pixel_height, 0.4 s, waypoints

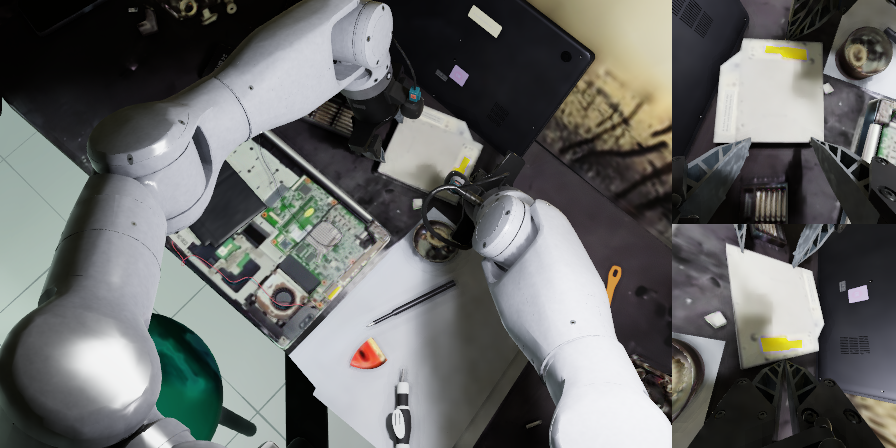R 200 1071 428, -6 78 63, 53 -51 68, 0. L 76 1070 495, 28 95 -13, -39 -1 -92, 68. Camera 1102, 0 95 32, 100 0 0

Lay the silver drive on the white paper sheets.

R464204056495507506500 L404163055499512495499
